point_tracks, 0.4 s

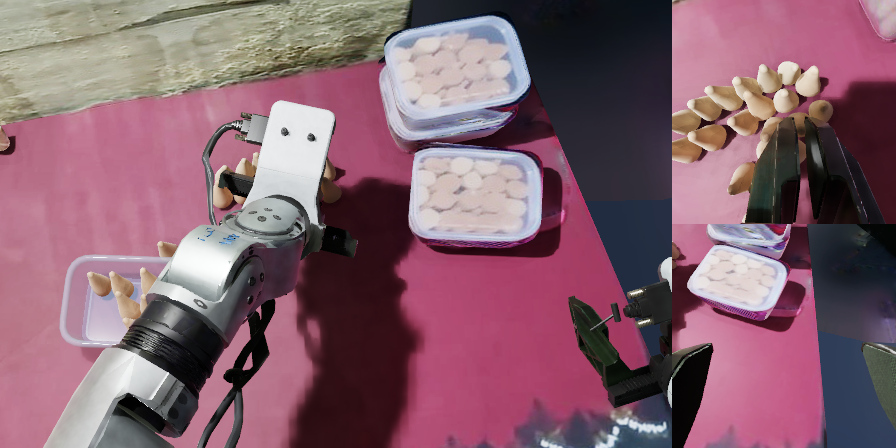R 212 48 629, -21 -50 84, 96 -25 9, 82. L -26 -29 774, 17 -29 94, 97 23 -10, 5. Camera 746, 0 -37 -93
0: (738.1, 406.8, 0.528)
1: (569.7, 311.6, 0.624)
2: (704.1, 273.9, 0.634)
10: (274.6, 232.6, 0.661)
11: (320.8, 194.0, 0.773)
12: (292.5, 187.4, 0.775)

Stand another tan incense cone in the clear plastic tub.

0: (738.2, 406.9, 0.528)
1: (569.7, 311.6, 0.624)
2: (704.2, 273.9, 0.634)
10: (276.2, 219.7, 0.635)
11: (320.5, 181.8, 0.747)
12: (297.5, 176.1, 0.749)
